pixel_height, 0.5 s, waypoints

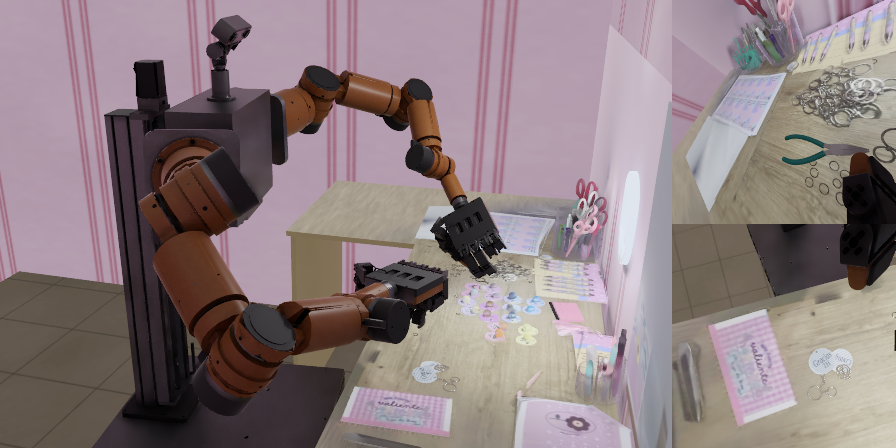R 136 741 1418, -14 98 17, -95 -8 -29, 51, tips -96 -73 150, -104 -125 153, -80 -143 151, -37 -90 44, -19 -109 35. L 408 817 1885, 32 83 46, 70 12 -70, 51, tips -97 74 149, -103 123 149, -79 143 150, -37 91 42, -18 109 34. Base. Camera 856, 0 34 94, 100 0 0

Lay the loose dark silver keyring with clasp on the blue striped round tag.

R396317115500500500499t500501500i500500500m501501500r500500500l500500500 L476268031501517498499i500500499m500500500r500500501l500500500 B500500500
